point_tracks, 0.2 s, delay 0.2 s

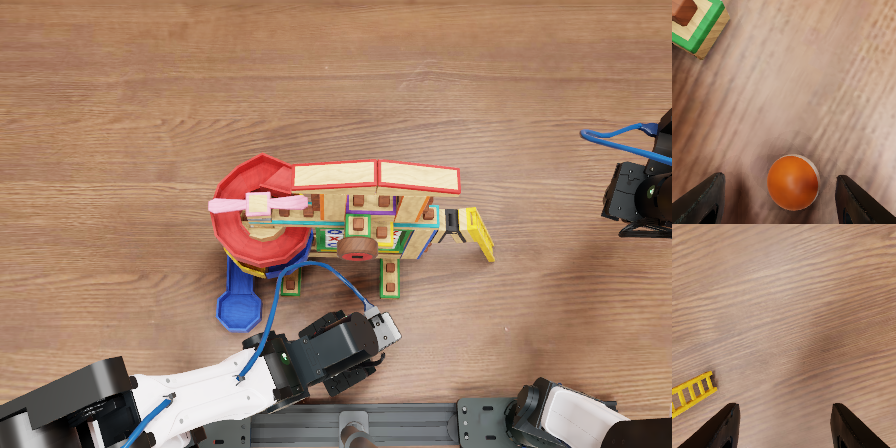R 378 -30 735, 8 0 100, 96 27 -8, 44. L 31 185 867, 43 4 90, 48 83 -27, 53. Camera 910, 2 -31 -95
0: (674.7, 195.9, 0.616)
1: (602.2, 194.3, 0.738)
2: (651.5, 207.5, 0.733)
10: (320.9, 358.7, 0.759)
11: (368.3, 366.3, 0.858)
12: (344.9, 324.0, 0.877)

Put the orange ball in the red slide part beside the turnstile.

0: (674.8, 195.9, 0.616)
1: (602.2, 194.3, 0.738)
2: (651.9, 207.6, 0.733)
10: (324.0, 358.4, 0.767)
11: (370.2, 368.0, 0.865)
12: (347.9, 325.3, 0.885)
